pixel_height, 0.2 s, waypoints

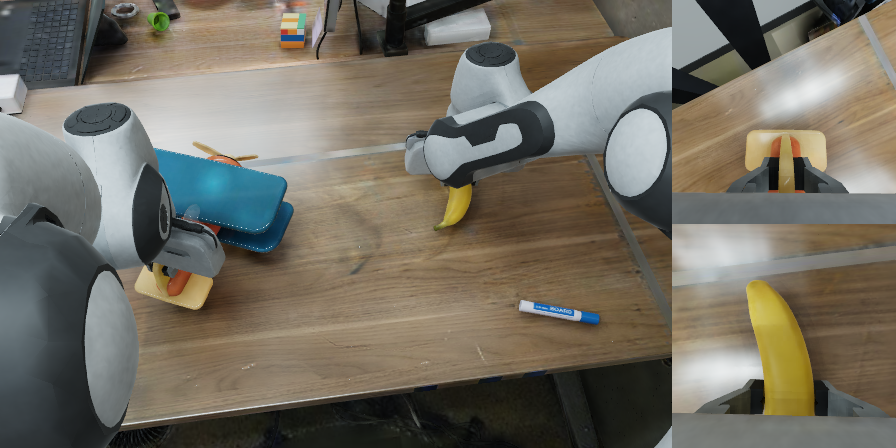R 221 841 675, 2 100 0, 100 -2 2, 36. L -248 742 437, 1 100 -6, -95 3 31, 10. Camera 882, 0 82 57, 100 0 0

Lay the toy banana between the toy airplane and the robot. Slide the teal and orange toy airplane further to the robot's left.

R461176054499501502497 L163266141500500504496
